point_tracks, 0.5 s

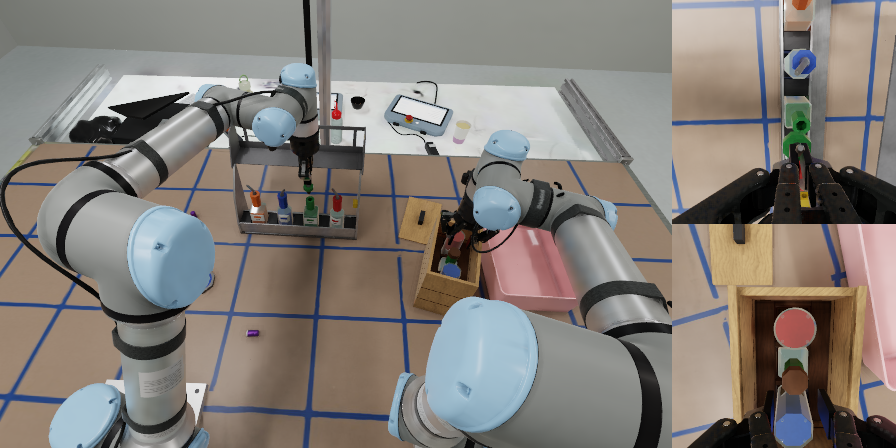R 317 47 914, -3 63 78, 96 25 -16, 42. L -80 -124 1000, -1 62 78, 6 -78 62, 7. Camera 949, 1 -63 -78
0: (474.9, 211.6, 0.821)
1: (447.2, 239.1, 0.919)
2: (471.7, 245.2, 0.909)
10: (305.0, 146.1, 0.906)
11: (308.0, 176.6, 1.008)
12: (306.9, 183.3, 0.992)

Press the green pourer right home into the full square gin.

0: (474.9, 211.6, 0.820)
1: (447.3, 239.1, 0.919)
2: (471.5, 245.2, 0.909)
10: (306.2, 151.3, 0.936)
11: (308.9, 181.3, 1.036)
12: (308.1, 186.3, 1.023)
